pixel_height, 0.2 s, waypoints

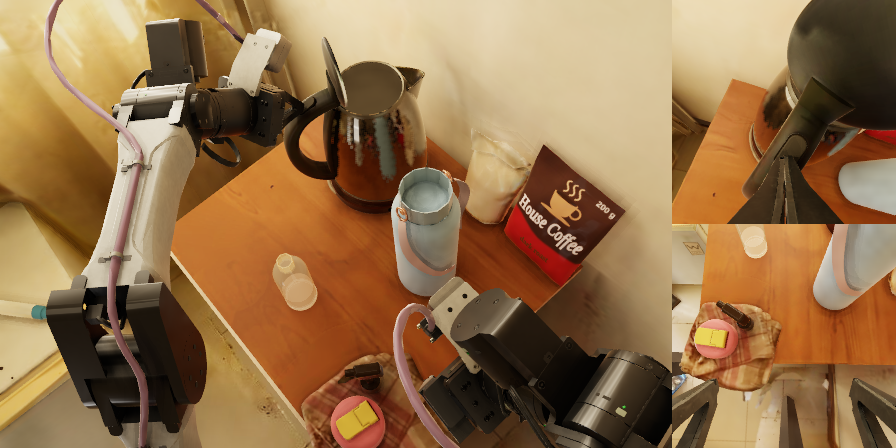R 48 678 192, -37 82 43, 76 0 65, 89. L -143 638 525, 59 63 51, 77 -24 -59, 0. Camera 862, -12 87 47, 99 13 0

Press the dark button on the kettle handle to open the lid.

R463358185500500500501 L285110241496501501518
